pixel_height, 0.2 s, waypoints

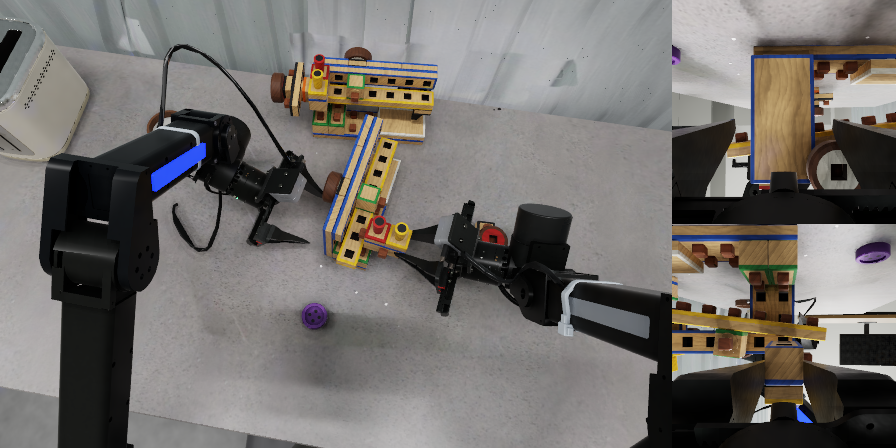R 106 611 208, -90 29 31, -33 0 -94, 31. L -38 666 277, 84 47 -28, 32 -1 95, 85. Camera 757, 0 93 37, 100 0 0

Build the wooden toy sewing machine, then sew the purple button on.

R405246148501500501469 L312220083499500502501
